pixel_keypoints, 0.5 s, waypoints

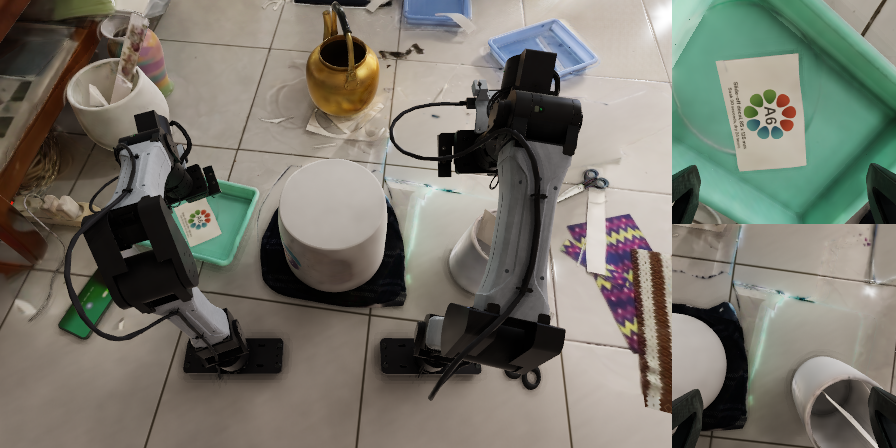R 233 -106 677, 2 2 100, 100 -1 -2, 98. L -323 -53 886, -5 29 96, 92 -36 16, 98. Camera 864, -2 -46 -89

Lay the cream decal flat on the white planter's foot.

L340443553381460547333492542
